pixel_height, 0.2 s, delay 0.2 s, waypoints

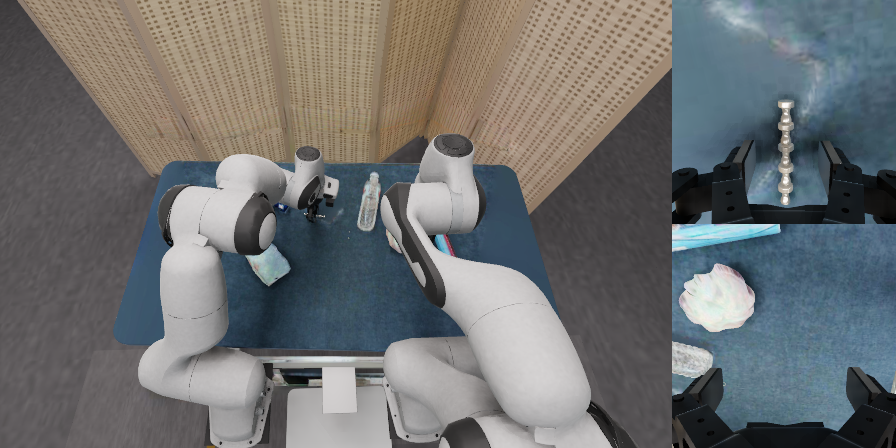R 212 802 431, 1 100 2, 6 2 -100, 85. L -79 1099 655, 0 100 -1, -15 -1 -99, 44. Camera 1121, 0 87 49, 100 0 0

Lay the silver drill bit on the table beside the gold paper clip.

L314213021500500500456
